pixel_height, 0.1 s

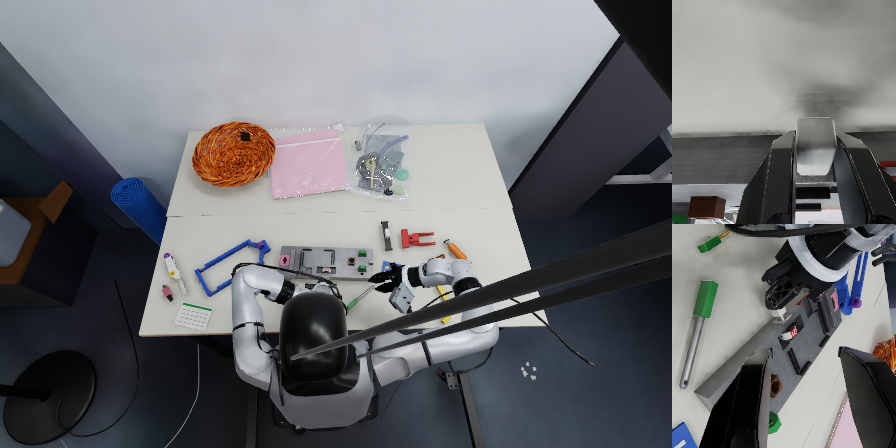R 89 881 313, -81 58 4, -54 -77 34, 32. L -49 1024 358, 2 86 51, -100 -1 6, 15. Camera 1046, -1 87 49, 100 2 0

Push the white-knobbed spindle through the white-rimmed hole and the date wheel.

R375284164500500500499 L325285027498498499485
